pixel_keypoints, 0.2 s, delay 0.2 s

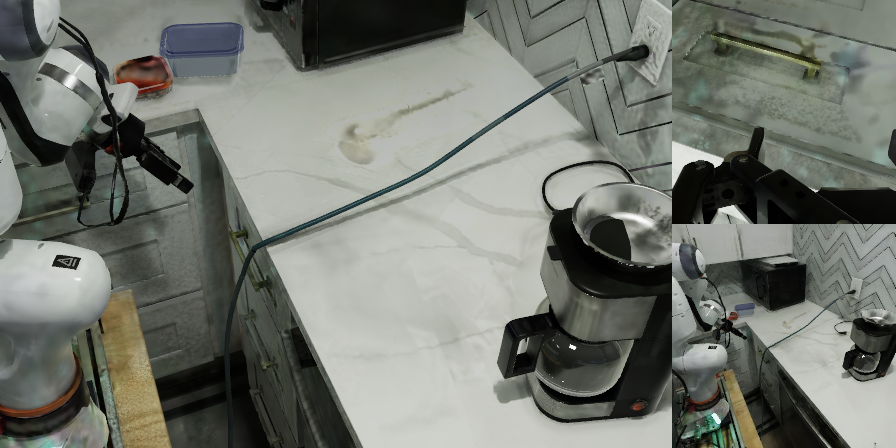R -262 -75 1441, 65 52 55, -39 -39 83, 88. Camera 940, 0 -71 -70

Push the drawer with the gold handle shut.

done
